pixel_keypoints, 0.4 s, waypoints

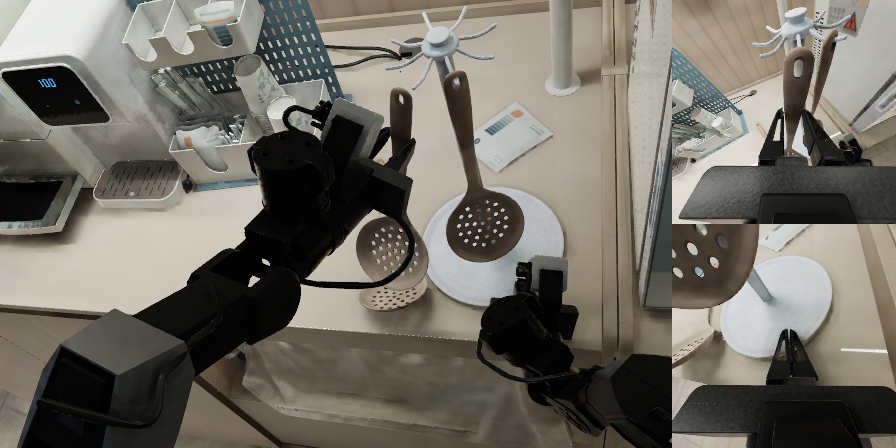R 260 90 919, 9 -48 88, 99 10 -5, 0. L 64 -86 690, 54 -59 60, 84 42 -34, 23. Camera 871, -29 -54 -79

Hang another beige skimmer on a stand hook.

R707690512686613514700615513 L500471496570375500553364488
